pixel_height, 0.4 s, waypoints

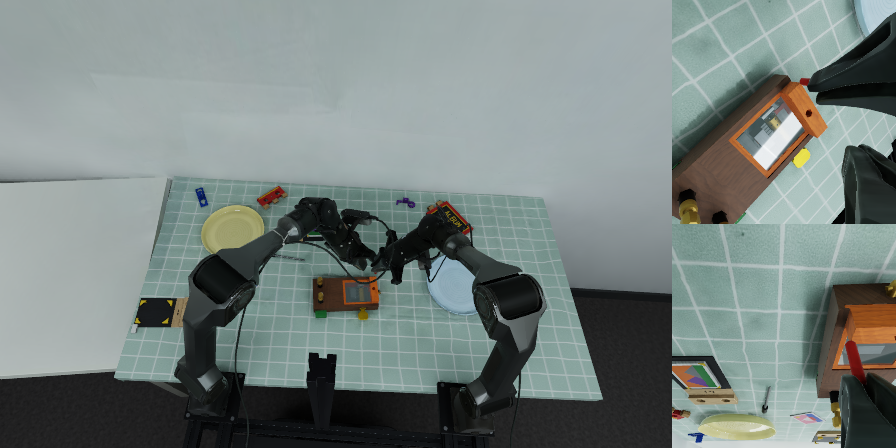R 133 930 445, -50 87 -2, 2 -1 -100, 6. L 89 872 425, 49 86 -15, 71 -49 -51, 0. Camera 1025, 2 85 53, 100 -3 0

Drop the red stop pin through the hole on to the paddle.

R376276106502498499494 L362264152
